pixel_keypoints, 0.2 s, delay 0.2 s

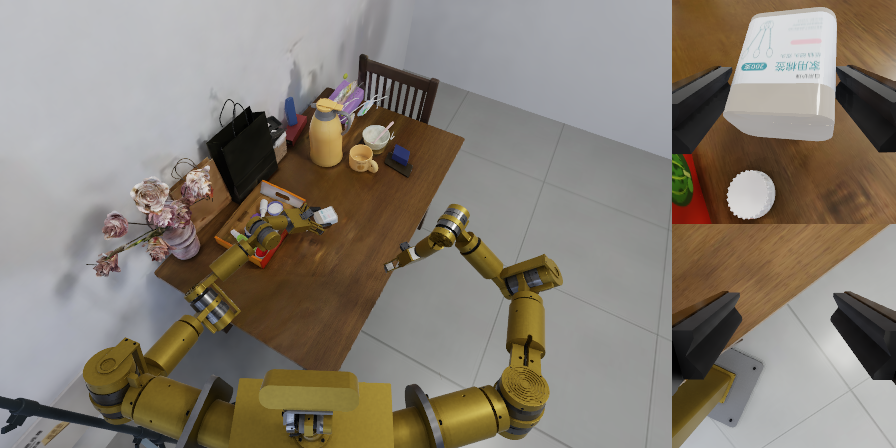R 214 149 1340, -18 31 93, 92 -29 27, 64. L -49 -27 1525, 56 -8 82, 54 79 -29, 70. Camera 1334, 1 -55 -83

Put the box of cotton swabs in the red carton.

R572551500549569499571556501 L460473457484480464472460461
